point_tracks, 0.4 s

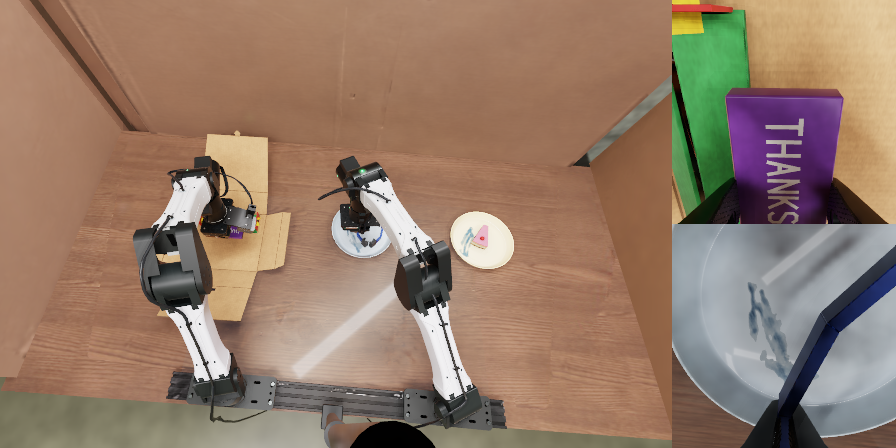R 60 15 950, -1 45 89, 100 -2 2, 5. L -310 16 954, -2 44 90, -6 90 -44, 40. Camera 932, 2 -44 -90
0: (360.4, 208.1, 0.844)
1: (352.9, 229.4, 0.950)
2: (361.7, 229.2, 0.951)
10: (212.7, 209.3, 0.846)
11: (223.6, 239.4, 0.941)
12: (227.8, 220.2, 0.967)

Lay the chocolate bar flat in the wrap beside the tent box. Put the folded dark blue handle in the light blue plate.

0: (354.7, 208.7, 0.851)
1: (348.4, 229.1, 0.959)
2: (355.4, 228.8, 0.960)
10: (212.9, 209.7, 0.848)
11: (224.2, 237.9, 0.945)
12: (227.6, 222.3, 0.966)
